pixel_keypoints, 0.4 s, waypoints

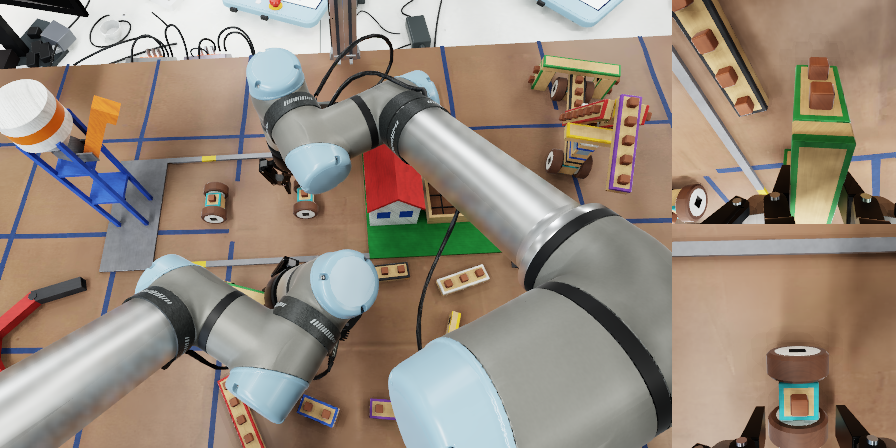R -67 -73 863, 5 41 91, 100 -5 -3, 48. L -121 136 752, -42 23 88, -22 91 -35, 32. Camera 828, -5 -41 -91

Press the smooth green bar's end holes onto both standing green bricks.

R459395500452446500483444500 L454602511430620517434603502
